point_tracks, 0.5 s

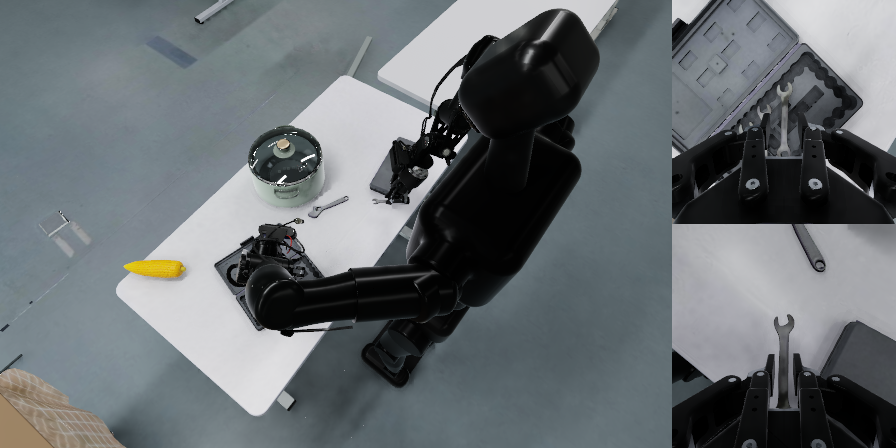R 170 -81 1257, -39 48 79, -3 -86 51, 20. L -145 139 1109, 5 25 97, 99 12 -8, 32. Camera 1113, -1 -50 -86
0: (409.8, 177.1, 1.163)
1: (390.0, 203.9, 1.247)
2: (388.8, 193.4, 1.267)
10: (276.3, 267.4, 0.993)
11: (293.6, 274.6, 1.107)
12: (275.4, 272.2, 1.111)

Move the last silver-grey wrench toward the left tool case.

0: (396.5, 190.7, 1.138)
1: (378.7, 217.4, 1.222)
2: (376.6, 212.2, 1.232)
10: (276.2, 267.3, 0.993)
11: (293.7, 274.6, 1.107)
12: (275.2, 272.1, 1.111)
